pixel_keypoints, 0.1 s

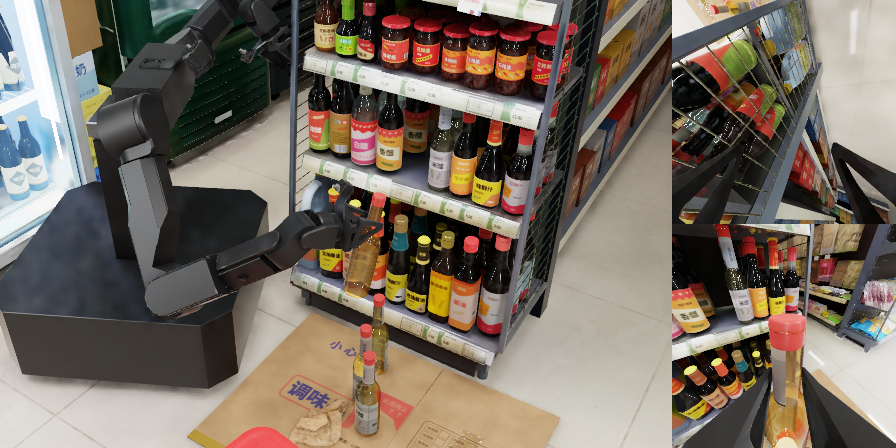R 79 -3 1624, 87 -10 48, 46 51 -73, 34. L -120 -428 2050, 55 73 42, -50 -11 86, 99. Camera 1467, 0 -83 -56

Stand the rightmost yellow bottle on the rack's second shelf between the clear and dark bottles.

R491481500535465495541471511
